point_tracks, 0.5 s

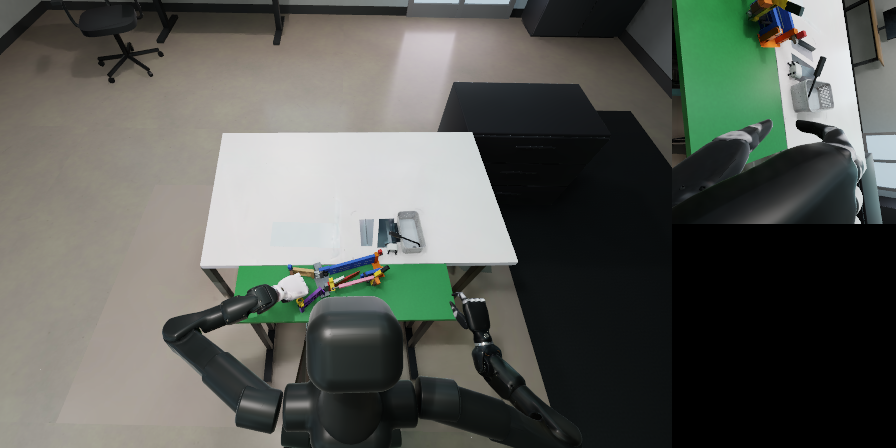R 390 253 1131, -43 -33 84, 12 -94 -31, 22, tips 2 91 166, 2 134 185, -10 96 122, -27 101 119, -48 106 117. L -139 262 1215, -7 44 89, 87 -41 27, 11, tips -4 108 162, -3 141 170, 7 110 114, 24 113 115, 42 111 114. Camera 1249, 1 -56 -83
0: (479.9, 319.1, 1.030)
1: (450.3, 304.4, 1.138)
2: (453.2, 293.4, 1.125)
3: (0.002, 0.091, 0.166)
4: (0.002, 0.134, 0.185)
5: (-0.010, 0.096, 0.122)
6: (-0.027, 0.101, 0.119)
7: (-0.048, 0.106, 0.117)
10: (296.5, 287.3, 1.108)
11: (301.5, 294.4, 1.220)
12: (293.9, 298.4, 1.211)
13: (-0.004, 0.108, 0.162)
14: (-0.003, 0.141, 0.170)
15: (0.007, 0.110, 0.114)
16: (0.024, 0.113, 0.115)
17: (0.042, 0.111, 0.114)

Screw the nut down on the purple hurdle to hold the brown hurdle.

0: (479.9, 319.2, 1.030)
1: (450.2, 304.9, 1.138)
2: (453.3, 293.0, 1.124)
3: (0.002, 0.092, 0.166)
4: (0.002, 0.133, 0.185)
10: (296.9, 288.0, 1.112)
11: (300.3, 295.9, 1.222)
12: (295.4, 298.5, 1.216)
13: (-0.004, 0.107, 0.162)
